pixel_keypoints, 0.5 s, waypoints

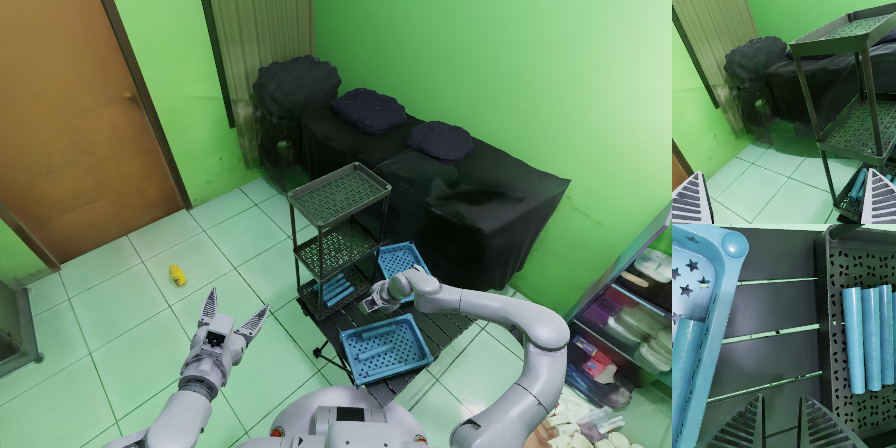R 122 300 1240, -24 42 88, -47 -84 27, 26. L -224 178 798, 5 -44 90, 94 32 10, 119. Camera 1187, 2 -70 -72

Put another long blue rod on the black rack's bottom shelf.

R554650434552686412545664434
